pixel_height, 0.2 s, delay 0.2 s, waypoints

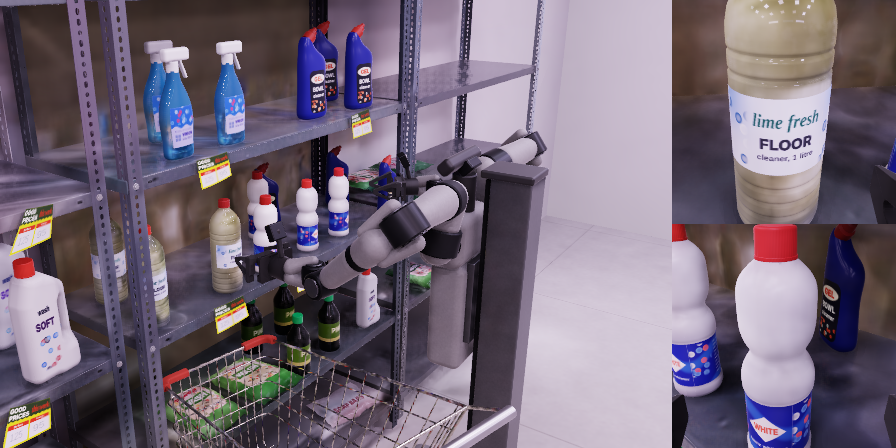R 122 652 2120, -100 1 -9, -9 1 100, 89. L -206 673 1611, -71 0 70, 70 0 71, 89. Base. Camera 802, 0 34 94, 100 0 0

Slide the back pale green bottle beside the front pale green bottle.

done
